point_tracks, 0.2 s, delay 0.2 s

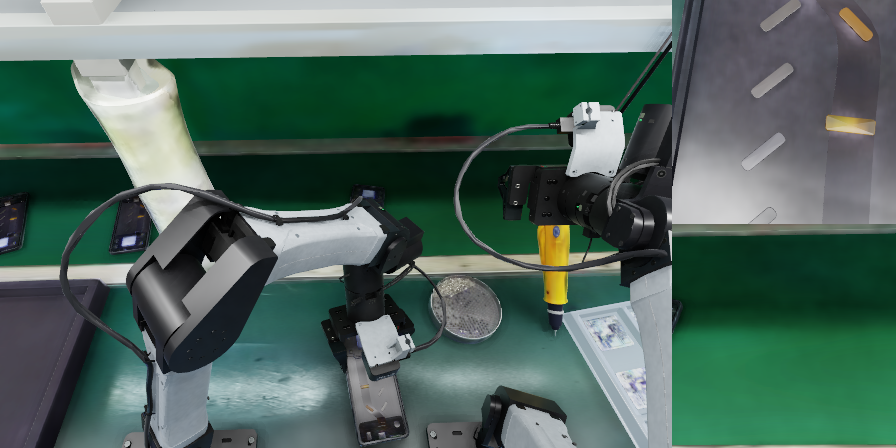R 275 -56 516, -3 -30 95, 100 -2 3, 98. L 53 213 616, 9 90 43, -95 20 -23, 83. Camera 677, 0 -62 -79
0: (602.0, 205.1, 0.402)
1: (497.0, 183.1, 0.515)
2: (583.5, 181.4, 0.518)
10: (364.8, 295.5, 0.564)
11: (338.4, 365.9, 0.604)
12: (398.0, 347.6, 0.628)

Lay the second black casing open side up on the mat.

0: (602.1, 205.0, 0.402)
1: (497.1, 183.0, 0.515)
2: (583.6, 181.3, 0.518)
10: (362.9, 309.5, 0.588)
11: (345.3, 373.8, 0.631)
12: (390.0, 361.2, 0.646)
